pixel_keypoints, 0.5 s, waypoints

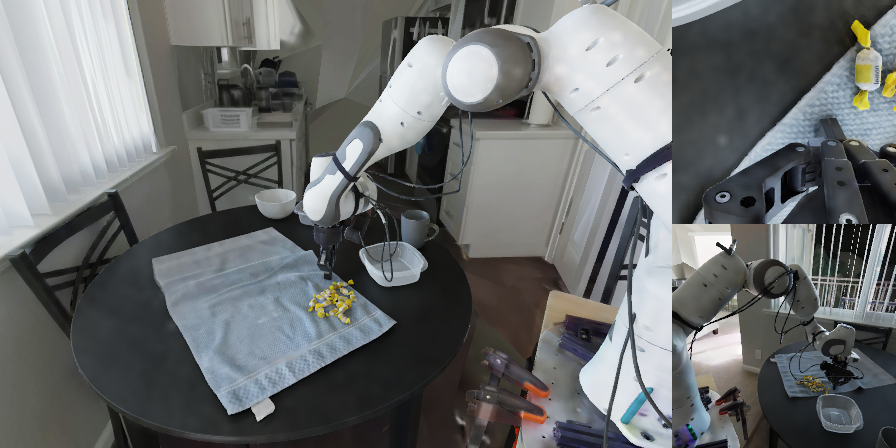R -22 144 1002, -1 90 43, -25 42 -88, 0. Camera 567, 0 -91 -42

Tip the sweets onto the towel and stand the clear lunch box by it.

R494522502495577500493583500
